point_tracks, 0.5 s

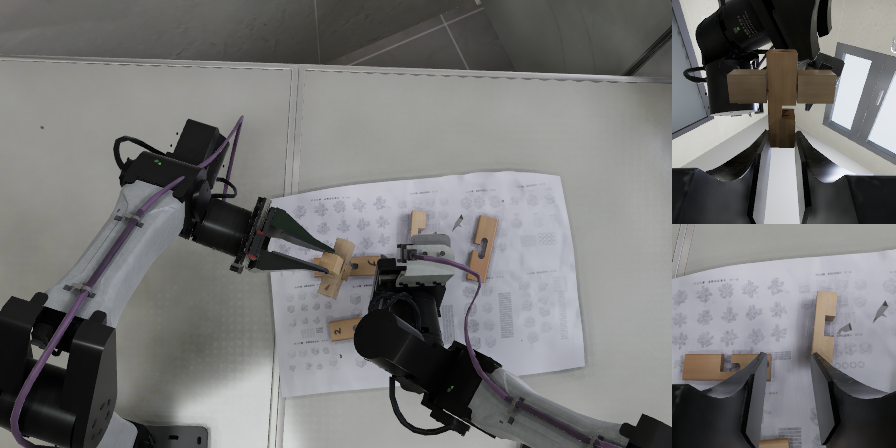R 83 49 980, -8 -79 61, 99 -2 10, 36. L -19 40 839, 92 35 15, 33 -93 16, 19. Camera 1028, 0 -17 -99
0: (411.1, 340.2, 0.907)
1: (377.4, 261.2, 0.977)
2: (418.9, 260.0, 0.983)
10: (219.9, 222.1, 0.821)
11: (324.9, 243.2, 0.842)
12: (313.6, 275.0, 0.836)

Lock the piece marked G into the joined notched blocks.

0: (416.8, 333.6, 0.897)
1: (391.2, 246.5, 0.956)
2: (433.2, 249.7, 0.963)
10: (219.9, 222.1, 0.821)
11: (322.2, 250.9, 0.840)
12: (316.4, 267.3, 0.837)
